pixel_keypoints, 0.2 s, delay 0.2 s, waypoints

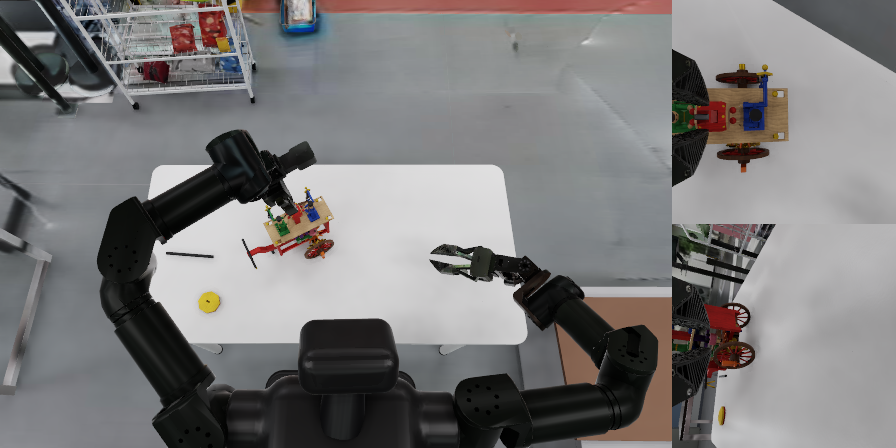R 272 92 1247, -81 -10 58, -26 94 -21, 17. L -117 -52 1172, 23 25 94, 44 83 -33, 22. Camera 1346, -1 -37 -93

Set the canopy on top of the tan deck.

R639559500598540500595559500 L433440466455476468446452471
